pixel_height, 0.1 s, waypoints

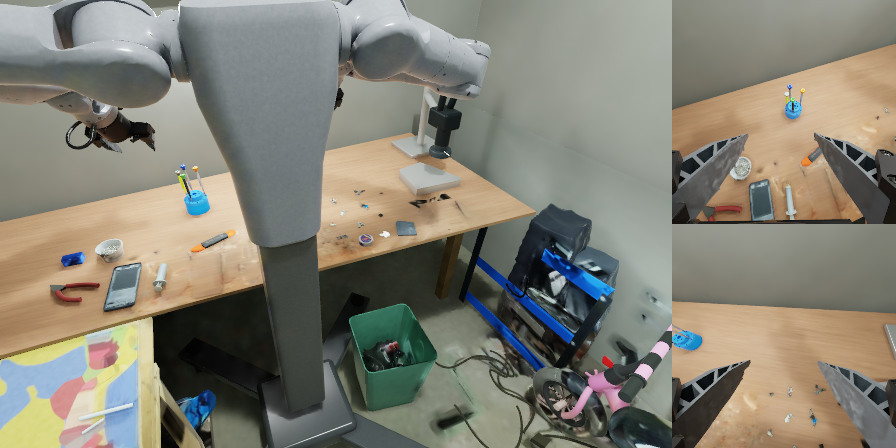R -69 422 1115, -25 84 49, 88 -1 48, 82. L -512 414 860, -3 83 56, 100 -1 8, 83. Camera 707, -1 60 80, 100 1 0

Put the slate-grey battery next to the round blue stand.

R342142233485498490500
